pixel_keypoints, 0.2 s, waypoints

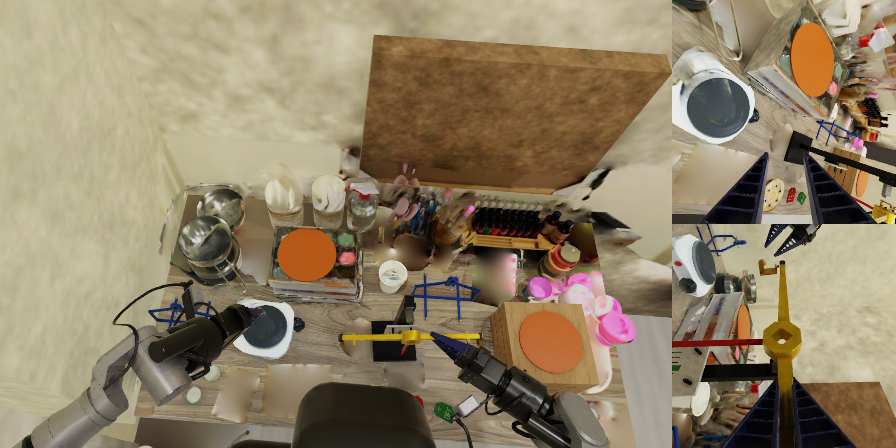R 202 234 1040, -86 -46 22, 2 -47 -88, 13. L -174 197 1079, 42 -15 89, 66 -63 -42, 34. Camera 1301, 2 -48 -88

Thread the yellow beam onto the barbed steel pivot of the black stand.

R651709504597666499598661510 L384666500428625499411648501
